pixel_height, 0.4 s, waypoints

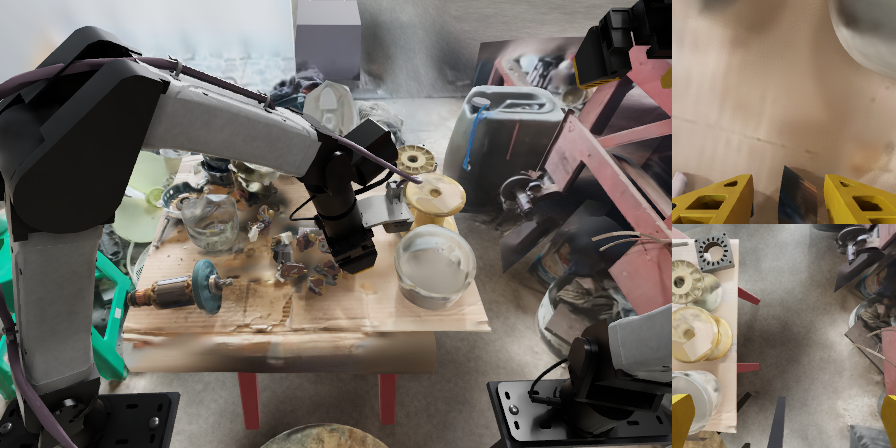R 347 230 438, -3 88 48, 100 1 4, 94. L 38 517 398, 26 96 10, 30 2 -96, 35. Camera 551, 1 75 67, 100 -1 0

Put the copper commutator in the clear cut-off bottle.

R630078321500500500500 L350262018496500504501
